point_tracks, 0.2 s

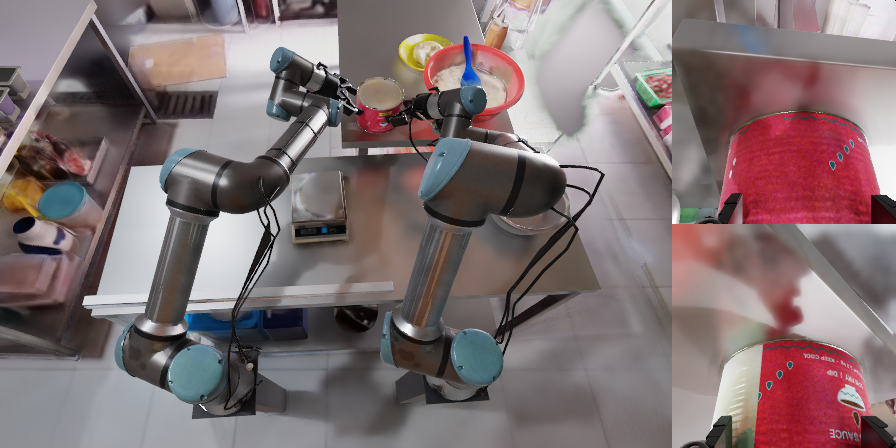R 196 -371 1216, -55 -15 82, -68 66 -33, 88. L 79 -405 1230, 78 19 60, -14 -87 46, 88. Camera 1056, -2 -48 -88
0: (422.2, 107.9, 1.117)
1: (405.3, 103.0, 1.234)
2: (385.1, 121.1, 1.198)
10: (331.4, 88.0, 1.158)
11: (356.8, 91.6, 1.255)
12: (362.3, 114.8, 1.205)

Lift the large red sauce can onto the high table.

0: (423.0, 107.5, 1.116)
1: (406.0, 102.5, 1.232)
2: (385.7, 120.7, 1.197)
10: (330.7, 87.3, 1.157)
11: (356.2, 91.0, 1.254)
12: (361.7, 114.1, 1.204)
